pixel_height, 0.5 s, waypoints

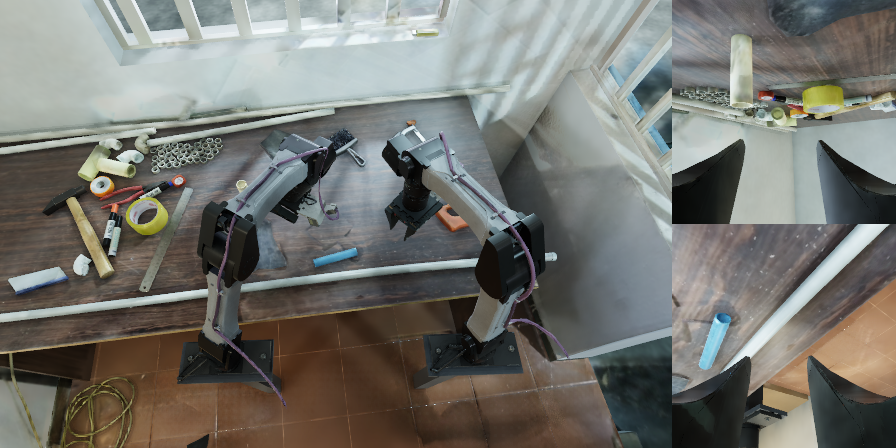R 142 836 417, 6 100 -2, 69 -5 -72, 41. L -198 829 507, -48 87 11, -33 -6 -94, 54. Camera 984, -2 89 46, 100 2 0

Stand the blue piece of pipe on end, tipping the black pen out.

R450207234525464489501 L300227126501460474501
